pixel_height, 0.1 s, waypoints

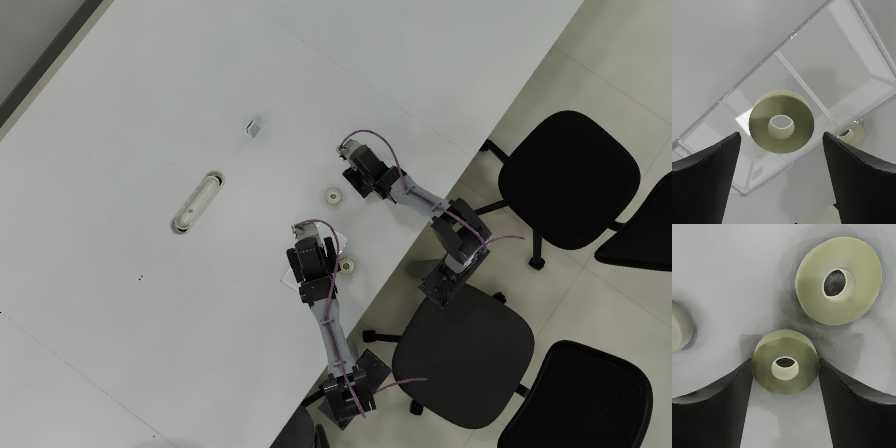R 89 1444 275, -31 90 32, 71 0 70, 59. L -60 1377 24, -13 90 42, 96 0 29, 75. Camera 1466, 0 100 10, 100 0 0

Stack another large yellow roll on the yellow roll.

R360181084503490504459 L313260132506499502501
